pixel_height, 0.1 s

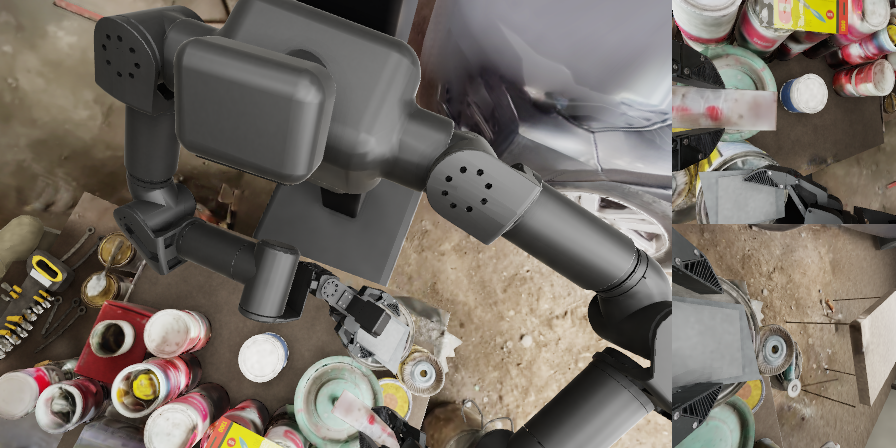R 105 849 -57, 59 69 -42, -57 -1 -82, 93. L 68 775 -211, -44 85 28, 53 0 85, 45. Camera 1069, 0 97 22, 100 0 0

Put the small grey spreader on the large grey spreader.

R385337222500500500515 L372425294500500500482
